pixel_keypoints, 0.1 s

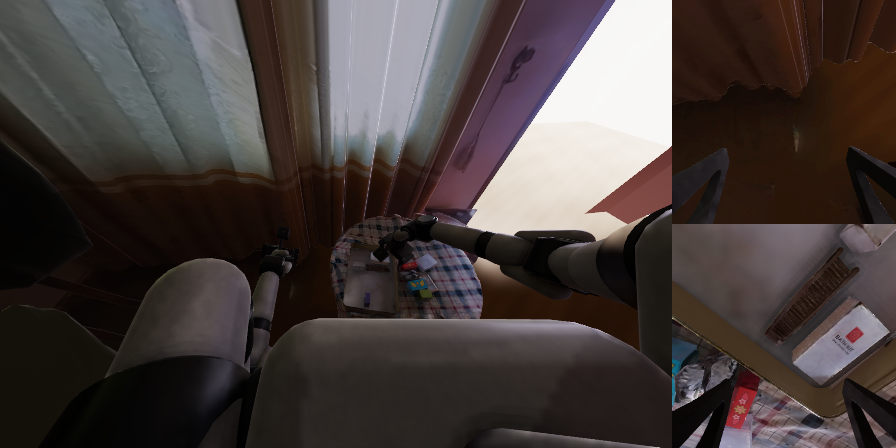R 230 137 768, -2 70 71, -56 -59 58, 82. L -223 117 784, -14 -3 99, 97 18 14, 89. Base. Camera 722, 0 -70 -72

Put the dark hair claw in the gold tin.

R565524492570565493547538493 L442550500461545501432538499 B500500500
